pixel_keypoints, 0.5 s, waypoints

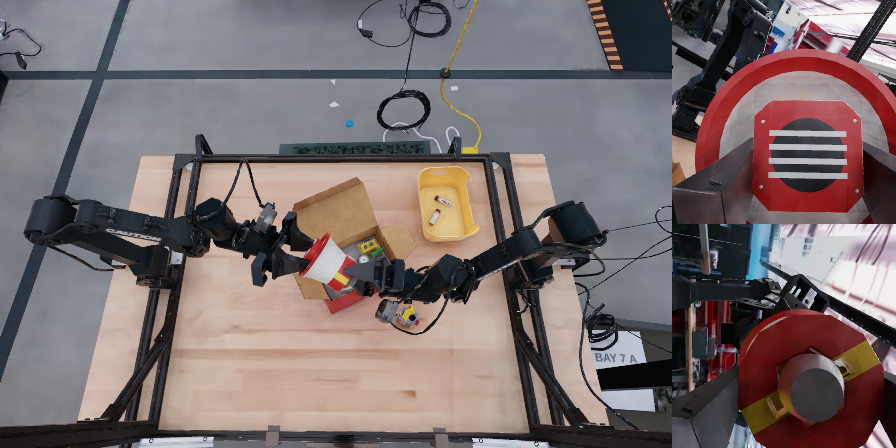R 15 94 773, -95 -19 -24, 28 -24 -93, 67. L -44 59 767, 96 21 -19, -27 53 -80, 48. Camera 1032, -2 -41 -91

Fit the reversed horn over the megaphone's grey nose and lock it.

R565587502501578509516568494 L419525502475552525480540480
